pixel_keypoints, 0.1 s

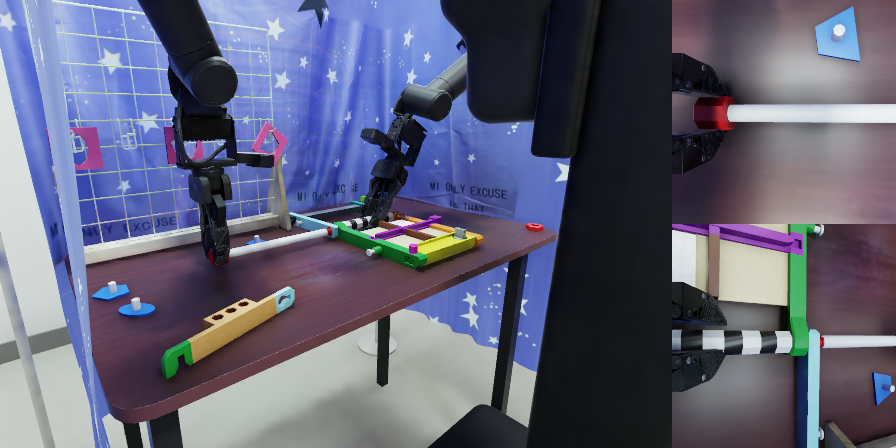R 83 -11 968, -39 92 -7, -62 -21 76, 25. L -229 60 732, 1 96 27, 62 21 -76, 32. Camera 281, -1 -96 -27

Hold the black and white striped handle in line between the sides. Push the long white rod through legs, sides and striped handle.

R550429501535494510530491491 L382454512389546529385542496
